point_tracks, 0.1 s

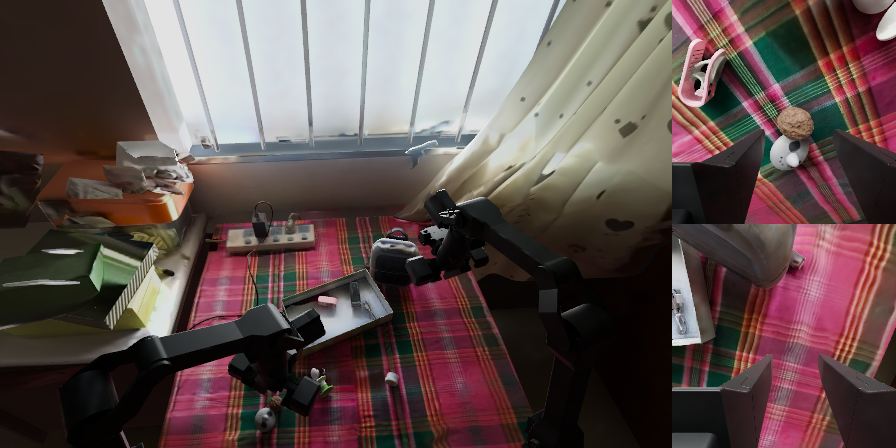R 251 132 866, -4 62 79, 94 -24 23, 35. L -127 362 745, -5 79 61, 89 31 -32, 52. Camera 830, 0 -71 -71
0: (453.9, 250.9, 0.772)
1: (429.1, 281.4, 0.860)
2: (448.9, 275.3, 0.872)
10: (272.3, 365.9, 0.671)
11: (290.2, 405.2, 0.733)
12: (261.3, 389.1, 0.756)

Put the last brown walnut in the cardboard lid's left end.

0: (453.8, 250.8, 0.772)
1: (429.2, 281.3, 0.860)
2: (448.8, 275.2, 0.872)
10: (273.3, 371.1, 0.687)
11: (290.8, 409.3, 0.748)
12: (262.7, 393.6, 0.771)
